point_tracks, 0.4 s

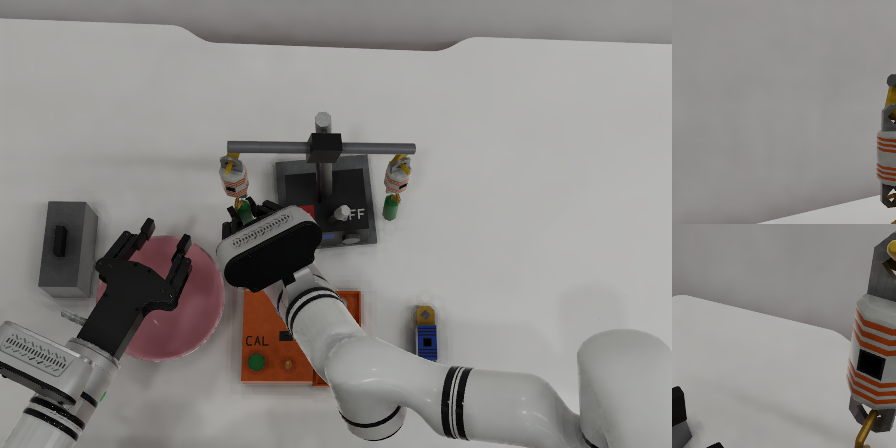R -104 -13 996, -41 -48 77, 86 -48 16, 17. L -182 18 918, 41 -80 44, 91 40 -12, 37. Camera 1057, 0 -31 -95
0: (282.8, 267.5, 0.903)
1: (230.5, 220.7, 0.993)
2: (258.9, 205.5, 0.999)
10: (103.7, 338.6, 0.865)
11: (187.5, 251.9, 0.915)
12: (139.6, 230.4, 0.922)

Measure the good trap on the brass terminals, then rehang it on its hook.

0: (286.1, 269.3, 0.916)
1: (240.4, 219.5, 1.007)
2: (255.5, 211.2, 1.010)
10: (103.7, 338.5, 0.865)
11: (187.2, 251.7, 0.915)
12: (139.9, 230.5, 0.921)
